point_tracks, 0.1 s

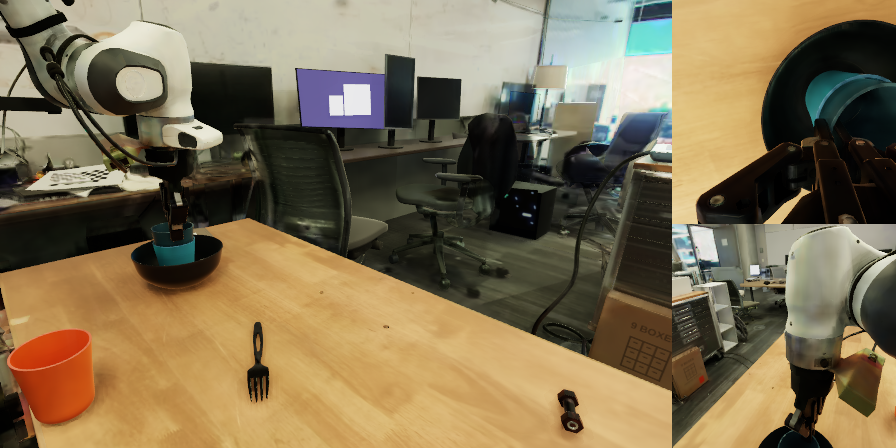R -300 17 721, -9 92 39, -52 -37 77, 3. Camera 351, 1 -95 -31
0: (170.8, 170.6, 0.674)
1: (177.3, 235.2, 0.712)
2: (174.8, 230.5, 0.730)

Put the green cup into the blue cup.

0: (171.4, 174.6, 0.675)
1: (179.2, 238.2, 0.716)
2: (177.0, 233.8, 0.732)
